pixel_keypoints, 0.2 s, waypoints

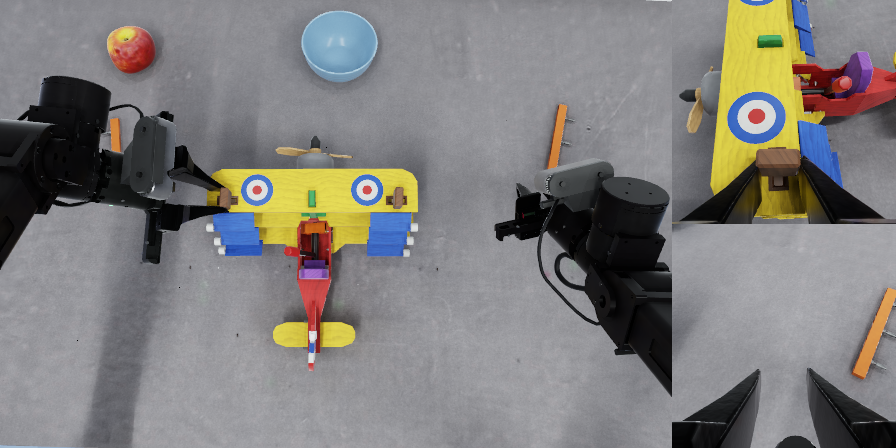R 268 -48 731, -18 -52 84, 97 -22 7, 29. L -142 -31 652, 75 13 64, -5 99 -15, 23. Camera 766, 0 -32 -95

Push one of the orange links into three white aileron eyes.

R741505544697434540728437535 L283434500382480501385443499
